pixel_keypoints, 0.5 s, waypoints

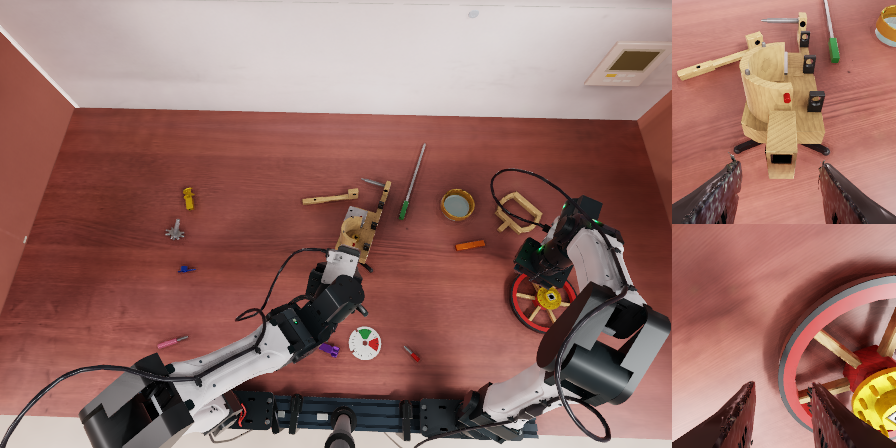R 424 110 899, 0 37 93, 82 54 -21, 32. L 17 92 841, 27 -46 85, 94 31 -14, 45. Camera 934, -1 -38 -93

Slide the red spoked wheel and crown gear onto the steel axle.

R705560547672571541689591541 L497600551525557546499544545
